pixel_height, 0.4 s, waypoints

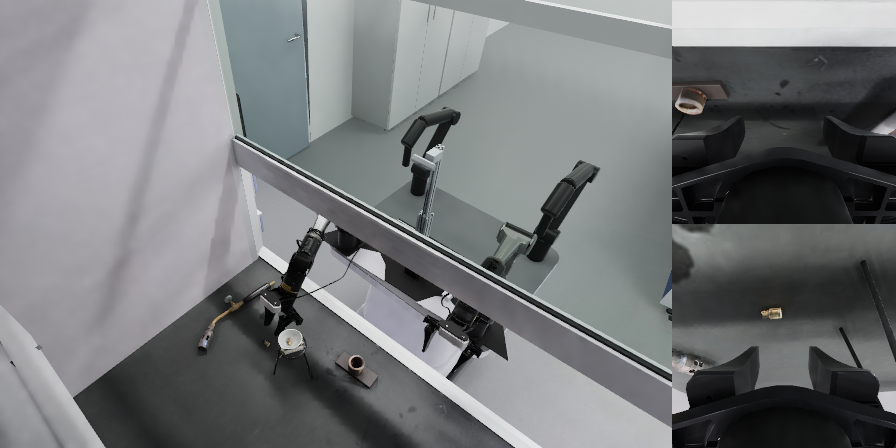R -192 1076 679, -40 78 -47, 72 -4 -69, 44. L 278 1002 538, -38 81 -44, 75 0 -66, 83. Camera 1155, 0 69 73, 100 0 0

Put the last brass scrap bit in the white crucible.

R270331050508505500501 L440357152500500500501
